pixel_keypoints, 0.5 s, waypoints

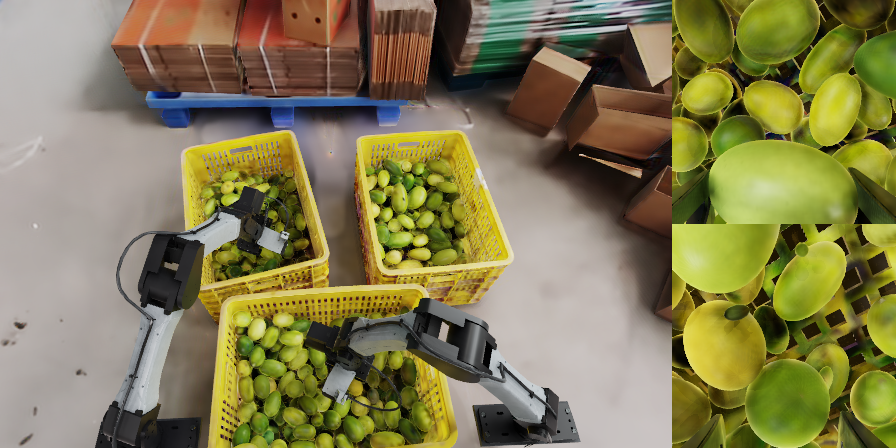R 37 369 1040, 2 54 84, -90 -35 25, 55. L -223 41 1205, 9 20 97, -33 93 -16, 65. Camera 1163, 2 -54 -84

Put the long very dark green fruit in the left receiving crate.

R516696515526722516502705513 L415521520421556516432511520
